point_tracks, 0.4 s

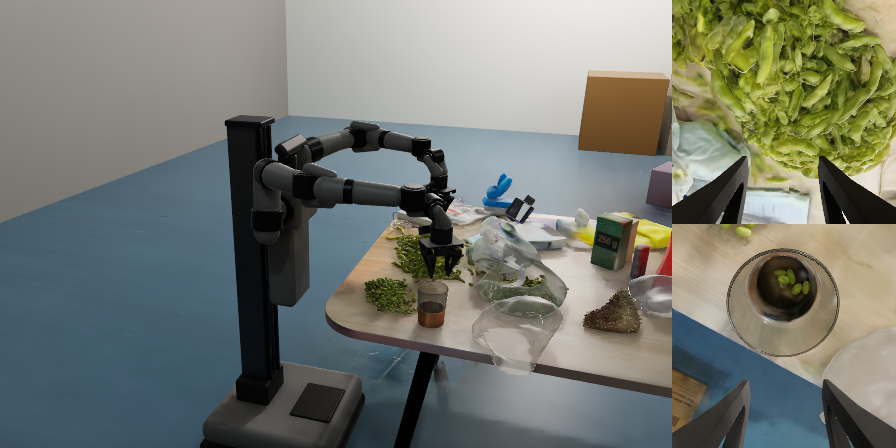R 273 129 1582, 1 94 34, 97 -9 23, 45. L 341 -38 2020, 0 94 34, -65 -26 71, 44. Base. Camera 830, 0 -94 -34
0: (441.7, 230.3, 1.541)
1: (428.0, 274.2, 1.574)
2: (450.7, 271.5, 1.589)
10: (439.0, 178.6, 1.980)
11: (429.6, 210.6, 2.043)
12: (444.3, 215.2, 1.997)
base: (0.000, 0.000, 0.000)

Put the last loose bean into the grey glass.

done
